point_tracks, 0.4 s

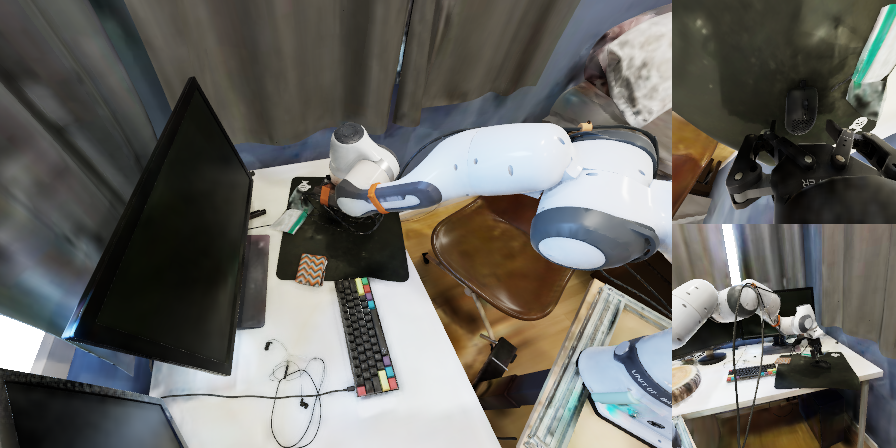R 23 -71 924, -2 40 92, -91 -38 15, 83. Camera 746, 0 -61 -79
0: (344.2, 184.9, 0.814)
1: (356.4, 209.0, 0.917)
2: (328.9, 197.9, 0.932)

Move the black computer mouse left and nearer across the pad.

0: (342.3, 190.7, 0.847)
1: (354.1, 212.5, 0.952)
2: (327.6, 201.6, 0.965)
